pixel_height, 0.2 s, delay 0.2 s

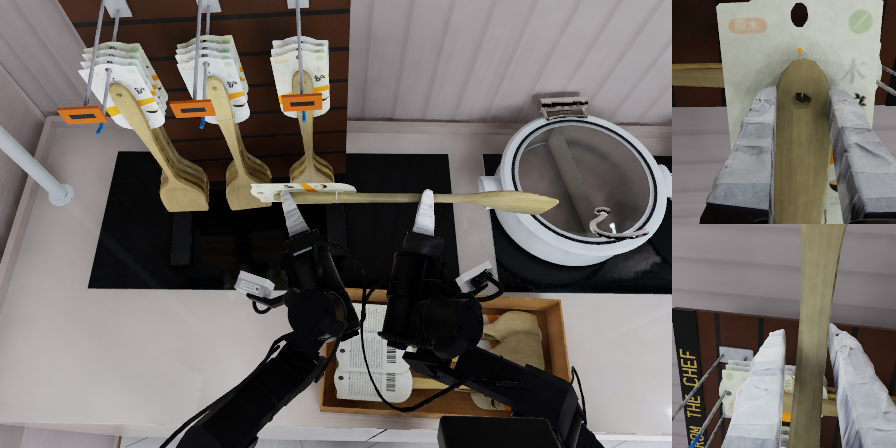R 128 628 323, 23 -13 96, 2 99 13, 25. L -69 634 324, -38 -11 92, -4 -99 -14, 25. Camera 1042, 0 91 42, 100 0 0

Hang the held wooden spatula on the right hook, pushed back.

R430202416500500500525 L288204405500500500475
